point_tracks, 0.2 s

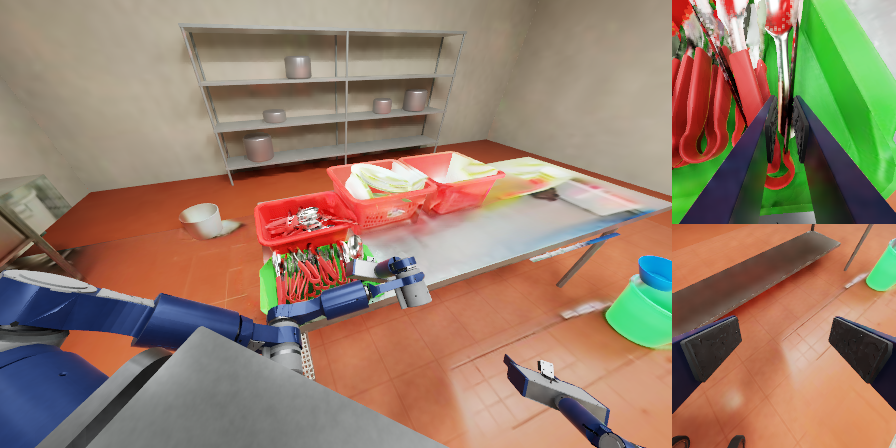R 574 432 660, 30 13 94, 92 22 -32, 86. L 87 185 755, -20 32 92, 97 19 15, 14. Base. Head 22 36. Camera 637, -1 -80 -59
0: (550.1, 389.6, 0.546)
1: (504.7, 359.1, 0.677)
2: (546.7, 374.3, 0.642)
10: (373.4, 273.2, 0.644)
11: (365.5, 277.9, 0.757)
12: (356.3, 276.4, 0.752)
base: (0.000, 0.000, 0.000)
head: (0.384, 0.627)

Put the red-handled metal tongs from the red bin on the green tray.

0: (550.1, 389.7, 0.546)
1: (504.7, 359.1, 0.677)
2: (546.7, 374.3, 0.642)
10: (374.0, 272.0, 0.638)
11: (365.7, 277.0, 0.751)
12: (356.8, 275.6, 0.746)
head: (0.383, 0.626)
